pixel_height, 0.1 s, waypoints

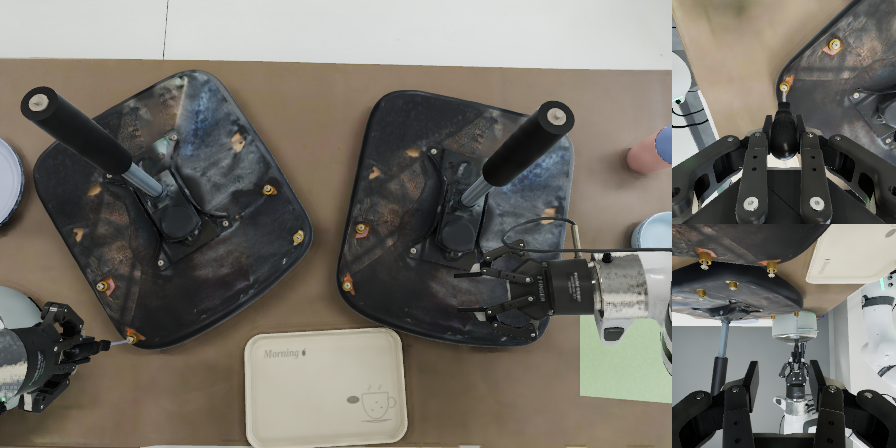R 196 636 -3, -91 42 -6, 6 -1 -100, 45. L -358 646 -84, 2 100 -3, 15 2 99, 26. Camera 874, 1 99 15, 100 -1 0

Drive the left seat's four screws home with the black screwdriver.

R463293238500500501499 L078350235500413503474
